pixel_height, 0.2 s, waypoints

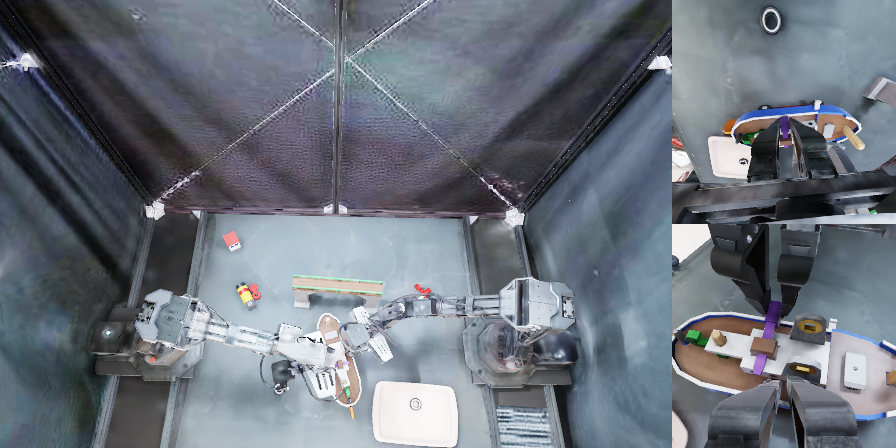R 50 1171 197, -62 70 -36, -48 2 87, 3. L -12 1167 153, 1 100 2, -27 -1 96, 12. Camera 1251, 1 90 44, 100 -1 0

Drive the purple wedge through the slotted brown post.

R349352080500500500501 L327368083500500496488
